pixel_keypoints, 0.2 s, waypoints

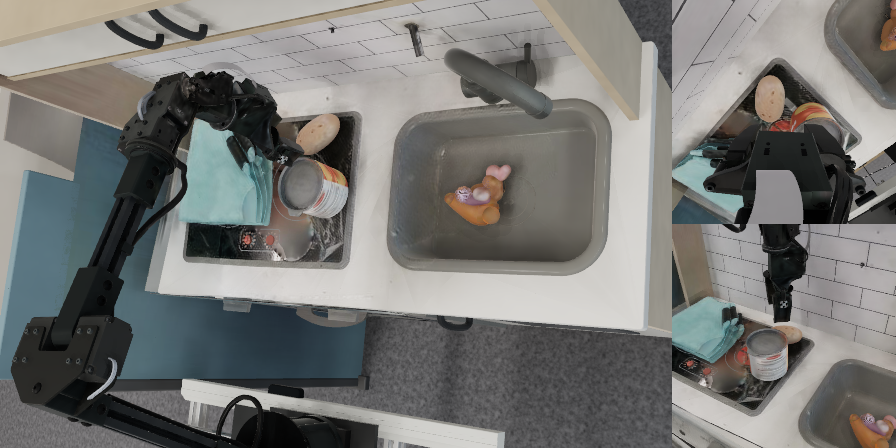R -65 -100 831, 56 17 81, 50 72 -49, 42. Camera 770, -56 -17 -81

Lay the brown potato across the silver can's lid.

R376312509435334510462391505
